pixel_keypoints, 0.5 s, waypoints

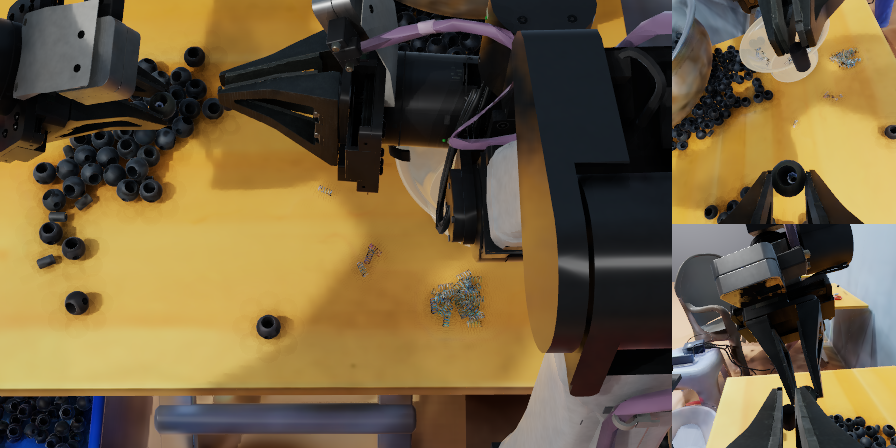R -58 -82 693, -100 -7 4, 8 -85 52, 6. L -124 -78 738, 82 18 54, -6 97 -23, 16. Camera 755, 0 -50 -87

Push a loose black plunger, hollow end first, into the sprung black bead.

R601318498404319501408280496 L130275490304369493306326488
